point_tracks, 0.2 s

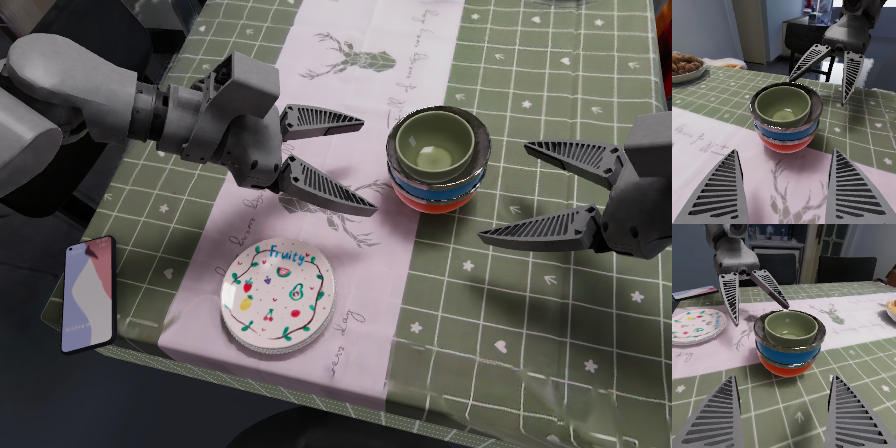R 203 -37 546, -60 -10 79, 52 -80 29, 118. L 31 -73 590, 87 15 46, 10 87 -48, 118. Camera 563, -11 -47 -88
0: (624.6, 197.7, 0.452)
1: (486.3, 240.6, 0.526)
2: (535.3, 146.4, 0.567)
10: (271.2, 143.1, 0.535)
11: (368.6, 213.1, 0.557)
12: (354.6, 122.7, 0.623)

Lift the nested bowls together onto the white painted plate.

0: (623.1, 194.2, 0.453)
1: (483.6, 235.5, 0.526)
2: (536.1, 144.7, 0.570)
10: (272.3, 144.6, 0.536)
11: (369.6, 215.4, 0.557)
12: (356.1, 123.5, 0.624)
